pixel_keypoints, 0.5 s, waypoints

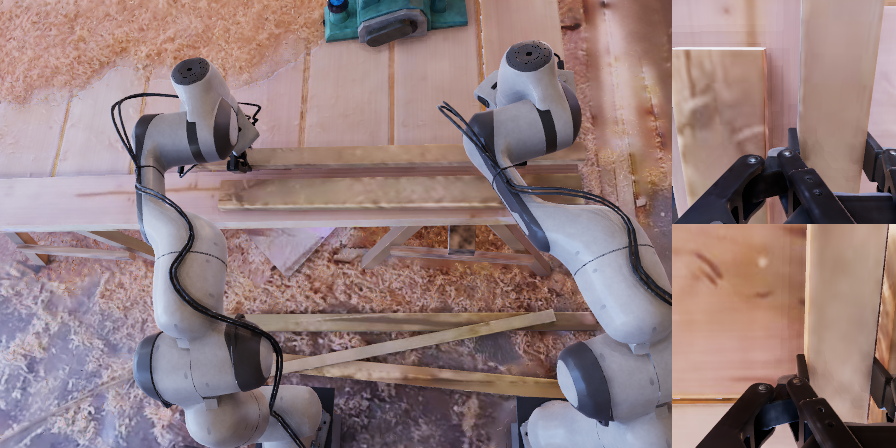R 379 -150 1196, 23 34 91, -5 94 -33, 44. L -203 -149 1290, 14 34 93, 5 -94 34, 45. Camera 1986, -15 -33 -93

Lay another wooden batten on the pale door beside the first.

R679363524675396516676410528 L403376521419407514418420525
